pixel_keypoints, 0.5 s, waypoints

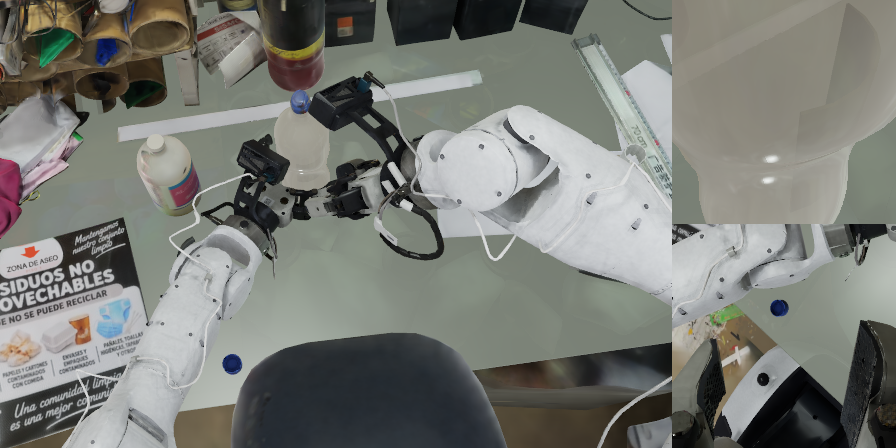R -9 -31 979, -68 12 72, 63 -41 66, 55. L -47 -98 1284, 53 -73 43, 85 48 -22, 115. Camera 1230, 0 -39 -92

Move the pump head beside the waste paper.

R627486538530499541577455538 L426489500508437500433374500
